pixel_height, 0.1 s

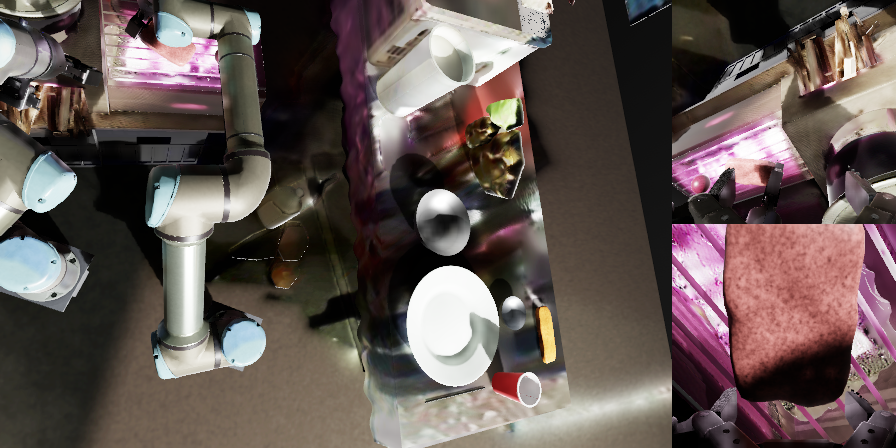R -52 1092 725, -19 98 9, -47 -1 -88, 88. L -162 857 454, 16 87 46, -94 0 33, 87. Camera 1276, 41 89 19, 91 -42 0

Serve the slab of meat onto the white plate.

R157035183500500500499 L067061419500500500501
